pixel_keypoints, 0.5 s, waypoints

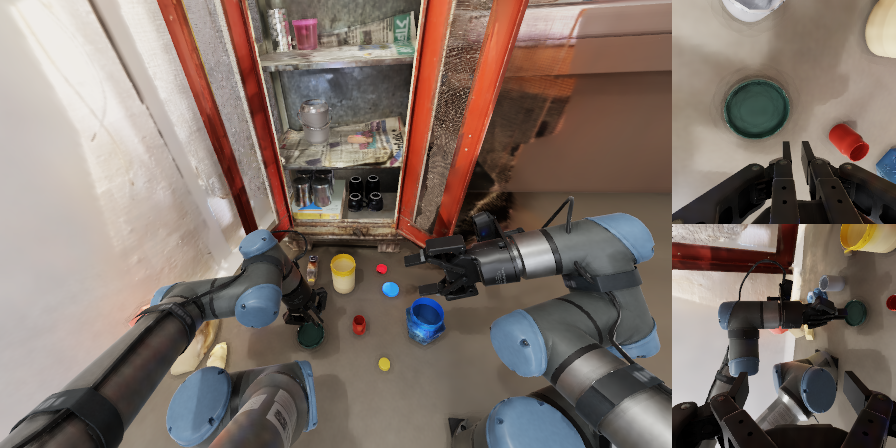R 145 102 487, -88 27 39, 45 71 53, 87. L -52 268 705, 37 74 56, 81 -55 19, 13. Camera 744, -6 -76 -65

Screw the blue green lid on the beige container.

R643560500566553499583603500 L467617517491645536455660522
